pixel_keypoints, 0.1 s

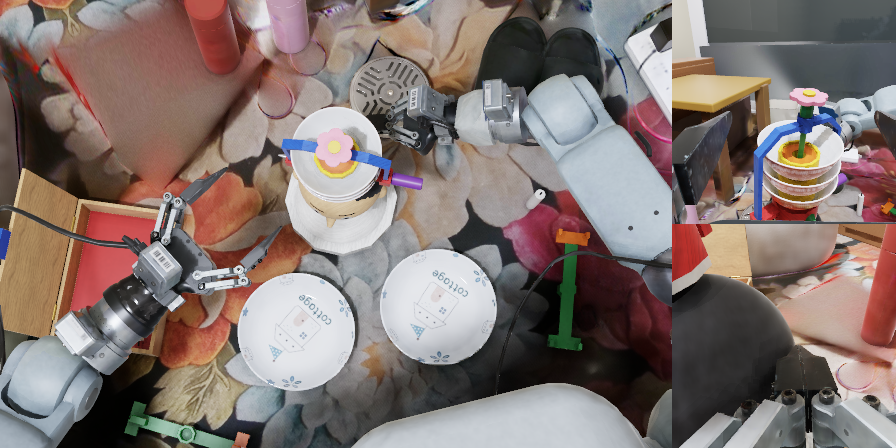R 25 -141 1286, -92 2 38, 6 -98 20, 0. L -94 -27 996, 73 -68 5, 68 72 -15, 90. Camera 1436, 0 -21 -98

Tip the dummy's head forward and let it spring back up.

R593362494512382493513362493 L337573500450518500382409500
